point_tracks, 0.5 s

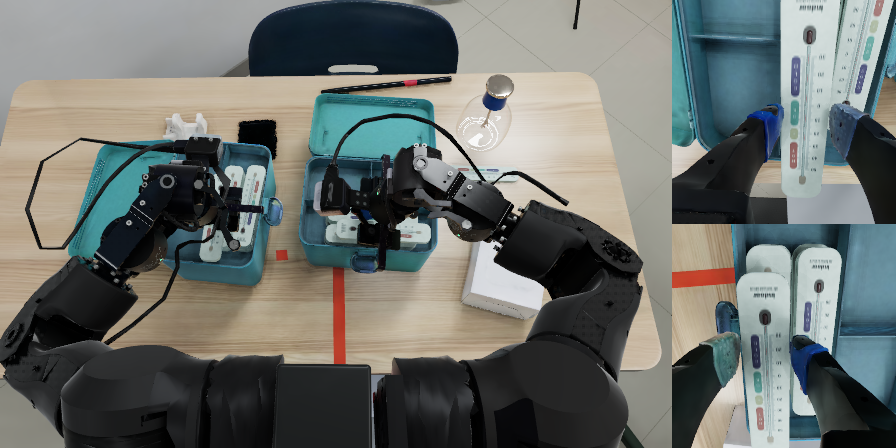R 42 7 779, -27 31 91, 7 -94 34, 30. L -182 -14 777, -1 12 99, 100 6 0, 31. Camera 888, -1 -37 -93
0: (393.1, 201.2, 0.670)
1: (363.1, 244.6, 0.771)
2: (364.9, 213.2, 0.788)
10: (194.6, 201.4, 0.658)
11: (232.0, 215.4, 0.777)
12: (198.6, 213.4, 0.777)

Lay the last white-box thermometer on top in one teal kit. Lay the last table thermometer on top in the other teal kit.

0: (385.2, 194.8, 0.682)
1: (357.0, 236.7, 0.784)
2: (358.6, 208.4, 0.800)
10: (209.5, 191.4, 0.679)
11: (243.0, 206.0, 0.799)
12: (213.3, 203.2, 0.799)
